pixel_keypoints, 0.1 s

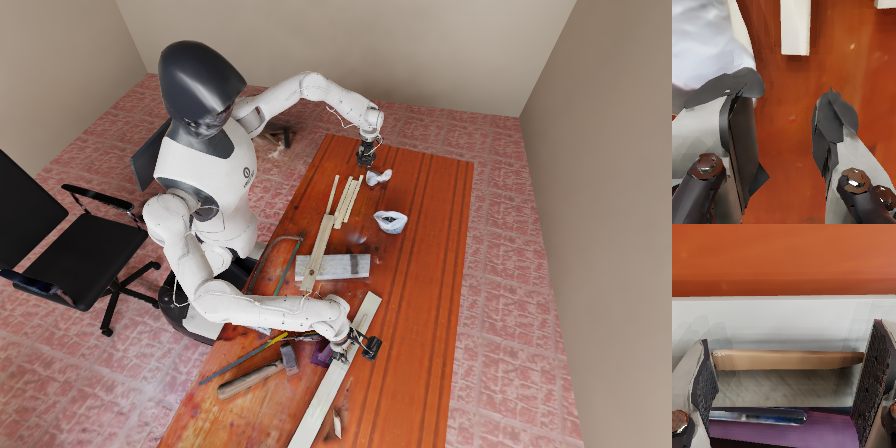R 39 429 1122, 24 69 68, -47 70 -54, 66. L 137 -279 1637, -6 76 65, -96 -23 18, 22. Camera 1170, 0 -62 -79

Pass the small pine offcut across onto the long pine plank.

R503667500518672503505712497 L530385498
